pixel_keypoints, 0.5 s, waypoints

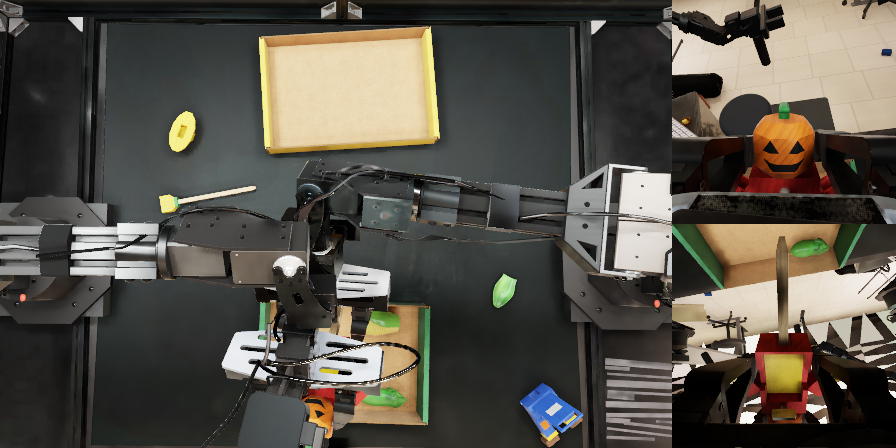R -10 156 602, 4 87 49, 98 5 -18, 50. L -24 208 532, 5 85 52, -99 -4 16, 42. Camera 847, 0 -7 -100

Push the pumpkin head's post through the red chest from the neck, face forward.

R486570502468688498515696501 L469665504446783504511794501
